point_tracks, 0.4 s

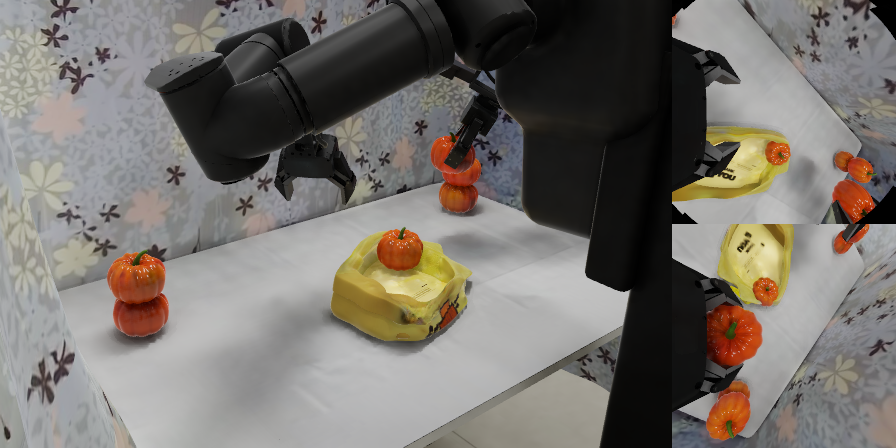R 227 -130 1365, -46 77 44, 21 -39 90, 79. L -31 -43 1179, 9 67 74, 98 7 -19, 89. Camera 592, 0 -92 -39
0: (485.8, 105.8, 1.312)
1: (450.2, 165.6, 1.321)
2: (453.2, 150.1, 1.410)
10: (309.5, 144.9, 1.091)
11: (349.7, 200.5, 1.169)
12: (286.7, 196.1, 1.189)

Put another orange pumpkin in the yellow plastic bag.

0: (479.9, 133.4, 1.217)
1: (445.6, 198.9, 1.220)
2: (442.0, 181.1, 1.305)
10: (237.1, 154.0, 1.036)
11: (281.6, 213.1, 1.115)
12: (215.0, 209.2, 1.129)
